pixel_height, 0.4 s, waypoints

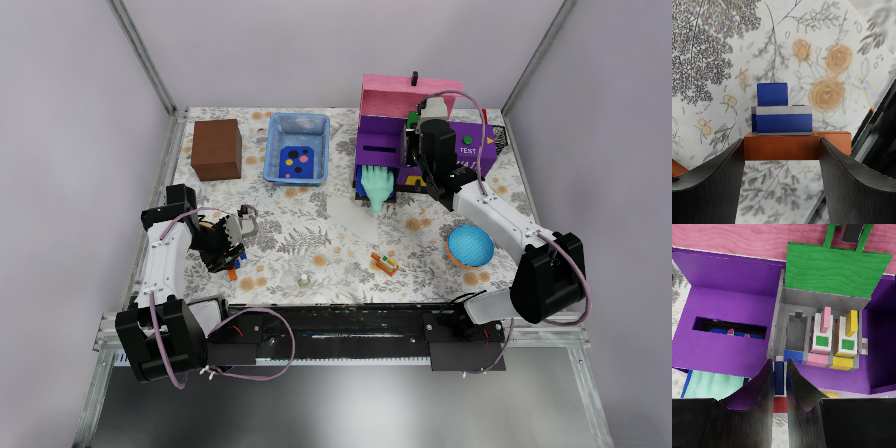R 213 705 610, -5 35 94, 100 -3 6, 7. L -251 844 355, 45 87 19, 41 -1 -91, 54. Camera 940, 2 88 47, 100 -2 0

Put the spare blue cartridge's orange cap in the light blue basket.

R364143251503461505493 L228254107502499500459
